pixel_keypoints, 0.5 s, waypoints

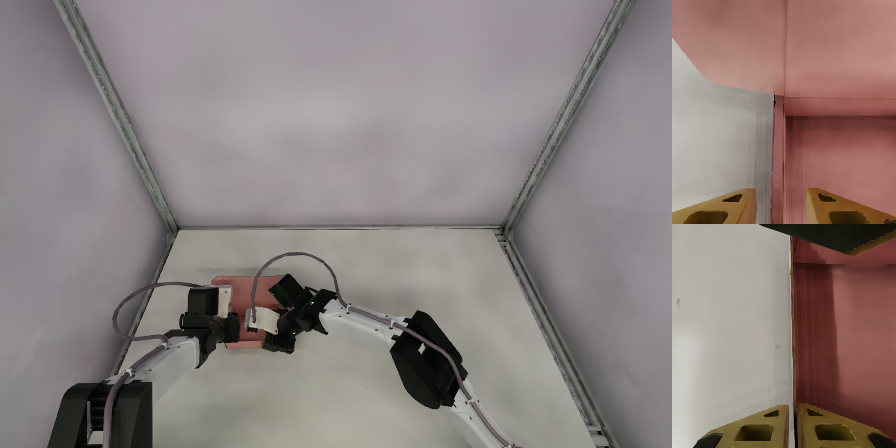R -178 298 855, -66 55 51, -2 -70 72, 1. L -278 252 865, -2 11 99, 100 -2 2, 20. Camera 861, 1 -70 -71

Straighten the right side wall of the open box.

R459648505431681507432673501 L375664497400650497385651497
